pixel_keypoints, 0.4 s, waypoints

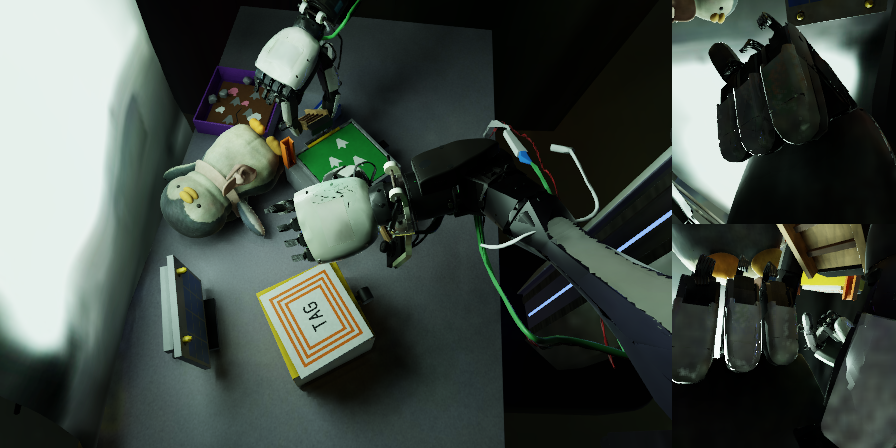R -42 -185 759, 43 84 33, 80 -53 30, 48, tips 40 109 70, 45 35 76, 24 75 5, 38 73 -10, 51 70 -25. L -39 -36 603, -51 -54 67, -84 47 -26, 55, tips 33 -109 77, 35 -28 80, 22 -73 12, 37 -72 -1, 51 -71 -14. Camera 678, 0 -46 -89

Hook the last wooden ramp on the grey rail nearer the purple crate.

R443252513471353530480344511t500500500 L499552461440520499480486497t500502500i500498500
